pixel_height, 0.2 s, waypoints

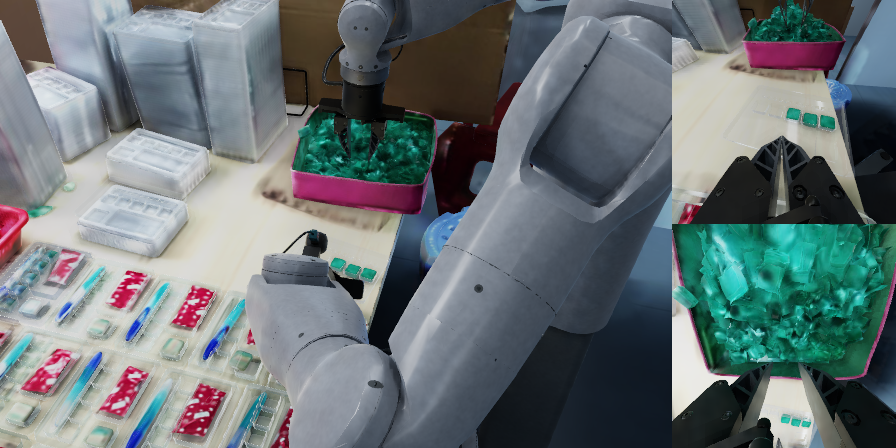R 52 666 971, 1 100 -2, 98 -1 -20, 31. L -10 739 731, 11 64 76, 99 0 -14, 0. Camera 759, 1 65 76, 100 -2 0

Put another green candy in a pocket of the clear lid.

R361150093501508500501 L321282020500500500501
